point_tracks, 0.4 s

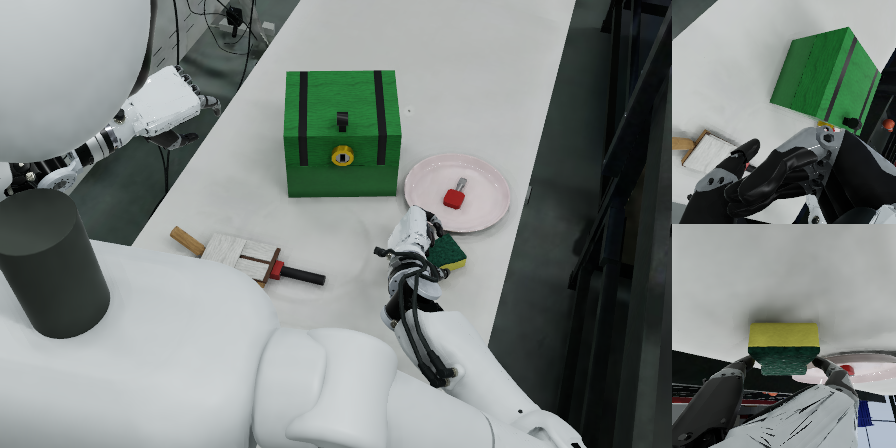R 159 52 1139, 63 20 75, -45 -69 57, 59, tips 9 91 191, 9 176 202, -6 116 148, -24 121 145, -43 126 152. L -197 -150 1057, 51 24 82, 71 -66 -25, 41, tips 36 98 188, 39 169 198, 43 120 148, 60 122 142, 74 130 132. Camera 938, 0 -63 -77
0: (391.3, 243.0, 1.049)
1: (447.0, 273.8, 1.117)
2: (421.0, 238.9, 1.162)
3: (0.009, 0.091, 0.191)
4: (0.009, 0.176, 0.202)
5: (-0.006, 0.116, 0.148)
6: (-0.024, 0.121, 0.145)
7: (-0.043, 0.126, 0.152)
10: (146.7, 92.4, 0.958)
11: (218.8, 109.9, 1.049)
12: (191.8, 138.2, 1.064)
13: (0.036, 0.098, 0.188)
14: (0.039, 0.169, 0.198)
15: (0.043, 0.120, 0.148)
16: (0.060, 0.122, 0.142)
17: (0.074, 0.130, 0.132)

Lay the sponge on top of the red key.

0: (391.4, 245.1, 1.054)
1: (448.0, 277.2, 1.119)
2: (419.9, 239.6, 1.168)
4: (0.009, 0.175, 0.202)
10: (146.8, 92.5, 0.958)
11: (219.8, 109.0, 1.049)
12: (191.0, 139.3, 1.065)
13: (0.036, 0.099, 0.188)
